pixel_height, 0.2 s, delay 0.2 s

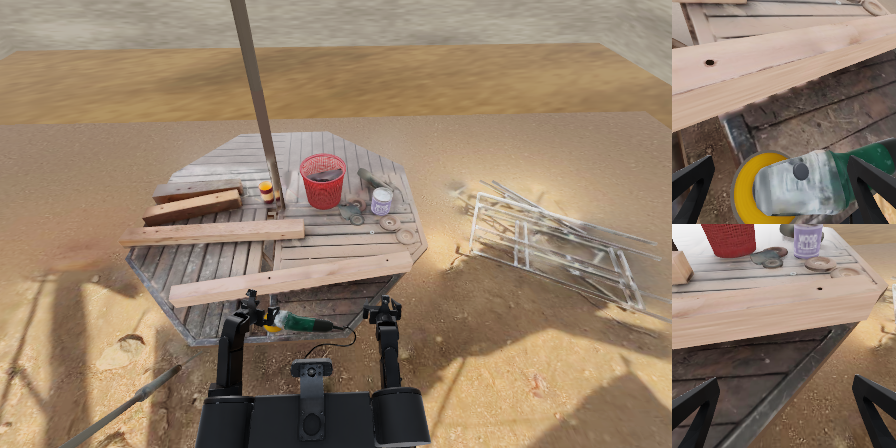R 175 1096 512, -3 39 92, 100 2 2, 99. L -278 1111 498, 44 58 68, 90 -24 -37, 99. Camera 1243, 0 77 64, 100 0 0

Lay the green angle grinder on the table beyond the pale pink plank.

R384298189503500498499 L268307128502535510499
